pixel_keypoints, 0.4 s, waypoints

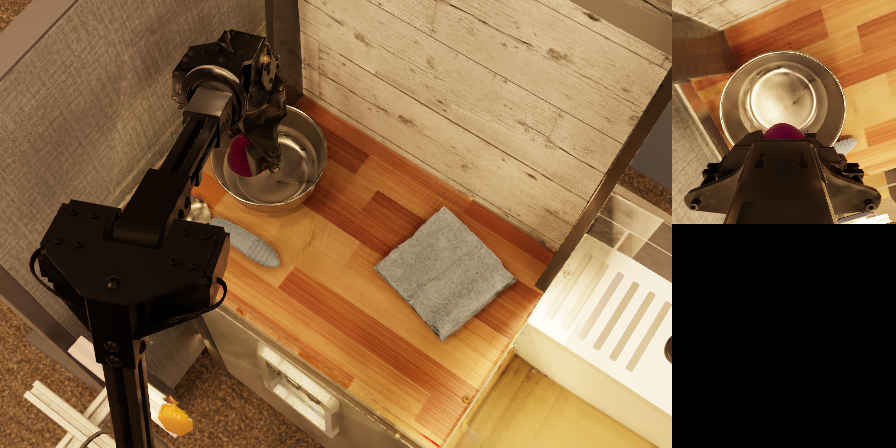R -82 -75 882, -2 41 91, 54 77 -34, 35. Camera 856, 0 -40 -92

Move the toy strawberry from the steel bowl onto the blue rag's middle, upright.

R575388450550453455579502461
